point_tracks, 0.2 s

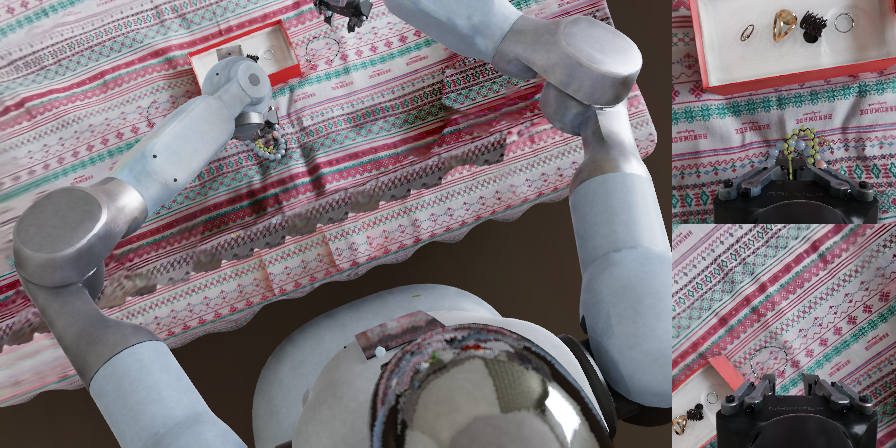R 8 -338 1247, -2 10 99, 94 33 -2, 29. L -143 -159 1329, 0 10 99, 98 -21 2, 4. Camera 1307, 0 -15 -99
0: (342.9, -2.7, 1.128)
1: (327.3, 21.6, 1.247)
2: (354.5, 31.0, 1.247)
10: (249.9, 120.5, 1.210)
11: (264.0, 135.2, 1.329)
12: (250.9, 138.0, 1.329)

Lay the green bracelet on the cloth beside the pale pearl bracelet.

0: (342.7, -2.7, 1.128)
1: (327.1, 21.6, 1.247)
2: (354.5, 31.0, 1.247)
10: (247.5, 118.8, 1.200)
11: (260.4, 133.9, 1.320)
12: (249.6, 136.2, 1.319)
